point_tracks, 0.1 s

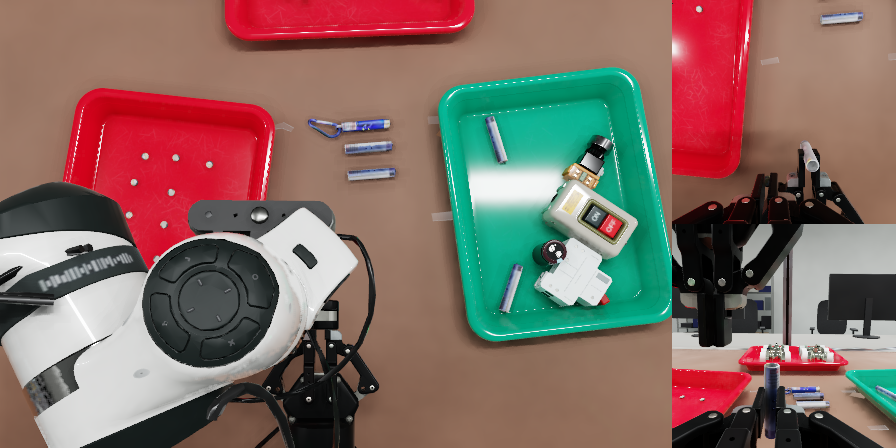R -18 106 752, -1 -99 13, 100 -1 -2, 13. L -60 97 693, 1 15 99, 100 0 -1, 8. Camera 865, -2 -14 -99
0: (321.0, 425.8, 0.735)
1: (306.1, 317.0, 0.752)
2: (334.8, 316.7, 0.751)
10: (264.5, 315.0, 0.575)
11: (291.7, 316.7, 0.693)
12: (265.1, 316.6, 0.694)

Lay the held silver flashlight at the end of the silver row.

0: (319.8, 427.3, 0.731)
1: (310.7, 317.8, 0.749)
2: (328.4, 317.7, 0.748)
10: (277.5, 307.3, 0.584)
11: (299.0, 308.7, 0.703)
12: (279.8, 308.9, 0.703)
